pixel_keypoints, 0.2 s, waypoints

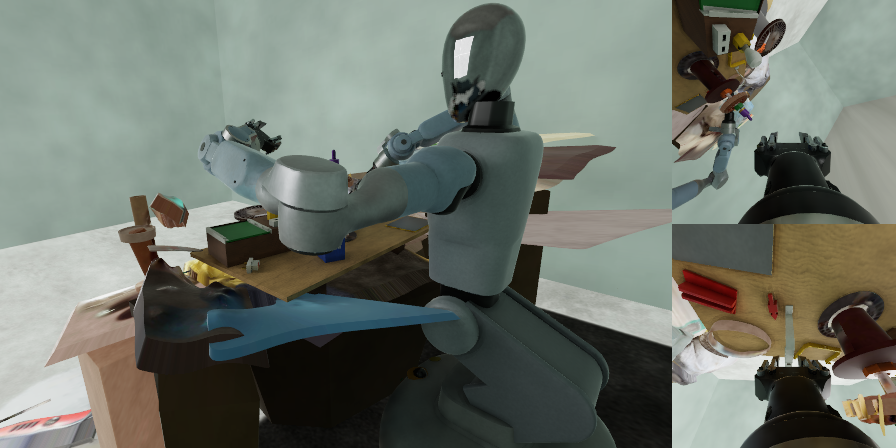R 53 -98 1459, -60 58 56, -51 26 -82, 43. L -177 -258 1036, 18 -40 90, -77 -62 -12, 51. Camera 1052, -1 -96 -29

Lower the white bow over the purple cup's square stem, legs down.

R533433500514462488513463512 L421374500425348500448375500
